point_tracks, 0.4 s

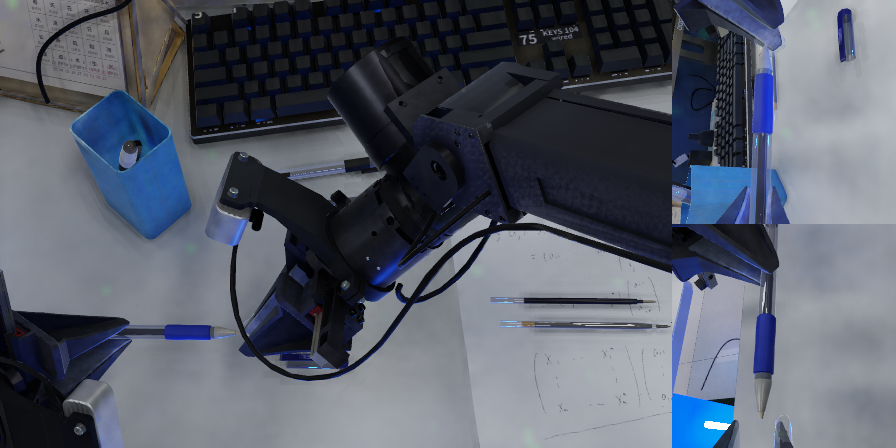R -52 76 689, -71 58 41, 7 -52 85, 18. L -154 78 693, 69 -36 62, 4 88 47, 9. Camera 715, -6 -52 -85
0: (387.2, 234.2, 0.641)
1: (255.7, 352.6, 0.673)
2: (263.0, 318.8, 0.705)
10: (-51.4, 421.6, 0.619)
11: (114.5, 354.2, 0.700)
12: (108.4, 319.1, 0.686)

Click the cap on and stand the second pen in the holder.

0: (467.3, 242.4, 0.644)
1: (331.6, 343.5, 0.692)
2: (335.3, 303.0, 0.719)
10: (-51.2, 415.2, 0.615)
11: (114.5, 347.8, 0.696)
12: (110.8, 322.9, 0.688)
